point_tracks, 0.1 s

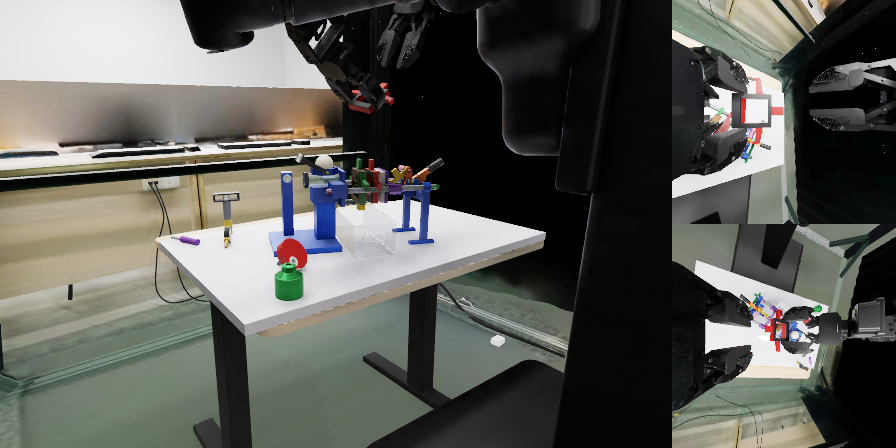R 135 -383 1040, -38 93 3, -71 -31 64, 35. L 67 -271 994, 47 46 75, 68 35 -64, 64. Camera 313, 0 -96 -26
0: (412.0, 16.2, 1.036)
1: (401.9, 64.4, 1.023)
2: (383.9, 62.7, 1.058)
10: (340.8, 66.4, 0.904)
11: (379.0, 108.2, 0.967)
12: (352.3, 101.8, 1.021)

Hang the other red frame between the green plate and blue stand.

0: (412.0, 16.1, 1.036)
1: (401.8, 64.3, 1.023)
2: (384.0, 62.6, 1.057)
10: (341.4, 66.5, 0.915)
11: (372.8, 105.5, 0.992)
12: (359.0, 102.5, 1.019)
